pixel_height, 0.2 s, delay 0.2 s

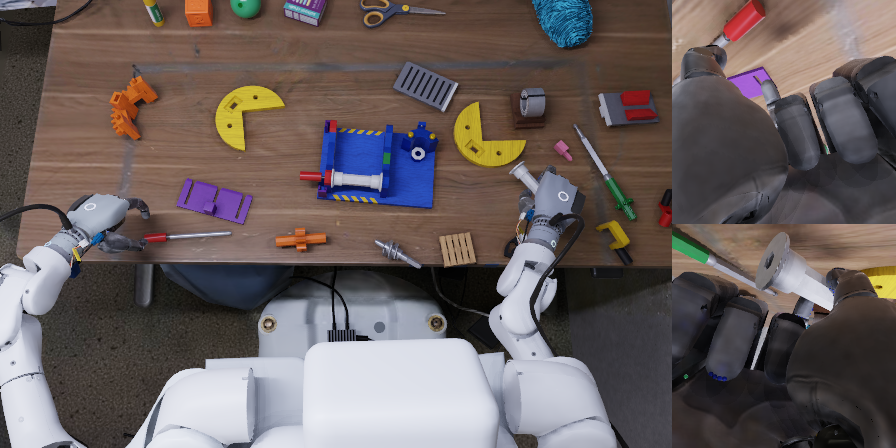R 410 1209 451, 8 92 38, -76 30 -57, 19, tips -54 -154 228, -53 -180 228, -25 -142 130, -7 -150 124, 12 -154 121. L -386 1198 354, 21 98 1, -8 1 100, 41, tips -55 141 228, -57 193 228, -20 146 129, -1 148 123, 18 153 118. Camera 1279, 0 96 29, 100 0 0

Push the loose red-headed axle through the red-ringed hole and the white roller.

R534187070500500500481 L154236037504500498499
